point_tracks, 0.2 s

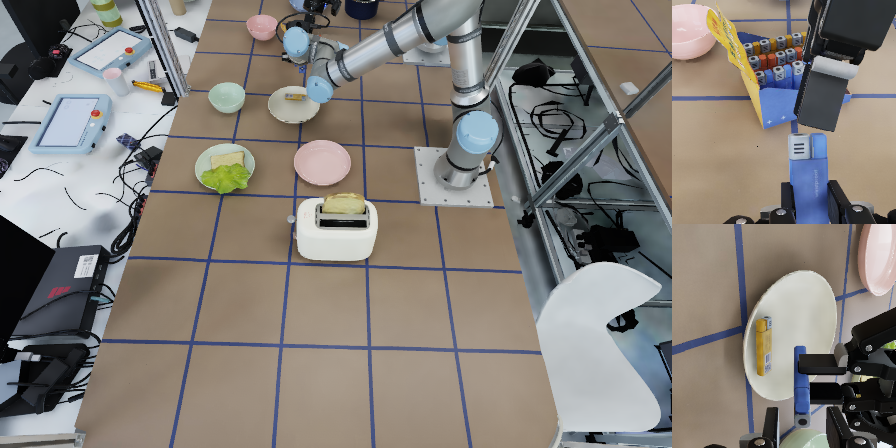R -120 -668 1312, -30 92 26, 3 28 -96, 33. L -126 -606 1317, -3 -26 97, 100 1 4, 25. Camera 999, 5 -49 -87
0: (312.8, 9.3, 1.280)
1: (304.1, 45.5, 1.337)
2: (303.3, 42.6, 1.286)
10: (300.0, 54.9, 1.201)
11: (308.2, 61.6, 1.318)
12: (296.2, 61.3, 1.316)

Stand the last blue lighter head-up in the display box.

0: (312.6, 9.5, 1.280)
1: (303.8, 45.7, 1.336)
2: (303.1, 42.6, 1.284)
10: (299.6, 55.2, 1.202)
11: (304.6, 61.6, 1.318)
12: (299.1, 61.3, 1.317)
